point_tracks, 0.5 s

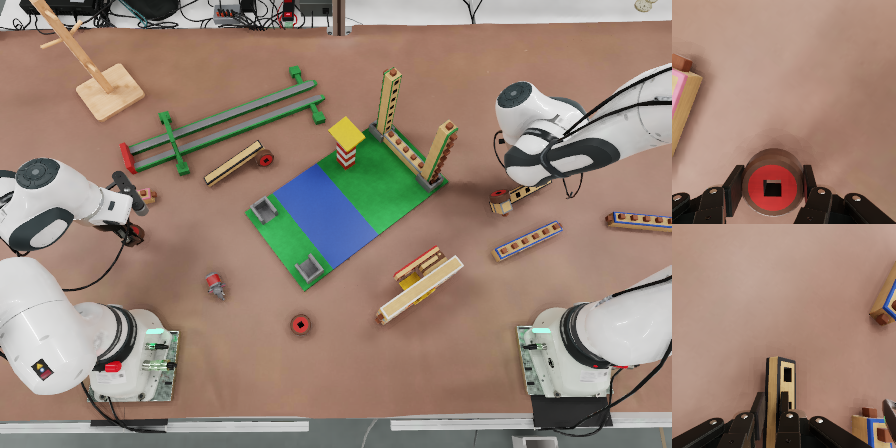R 542 -126 1092, 52 41 75, 46 61 -65, 17. L -535 24 1058, 2 35 94, 63 72 -28, 51. Camera 1036, -1 -35 -94
0: (528.1, 153.8, 1.002)
1: (530.1, 174.0, 1.104)
2: (540.6, 181.2, 1.080)
10: (108.0, 216.6, 0.946)
11: (139.9, 243.2, 1.048)
12: (126.7, 223.5, 1.069)

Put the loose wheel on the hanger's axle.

0: (524.5, 151.5, 1.033)
1: (532.7, 175.3, 1.122)
2: (539.3, 179.0, 1.105)
10: (108.0, 216.5, 0.946)
11: (136.2, 237.7, 1.054)
12: (130.3, 228.9, 1.063)
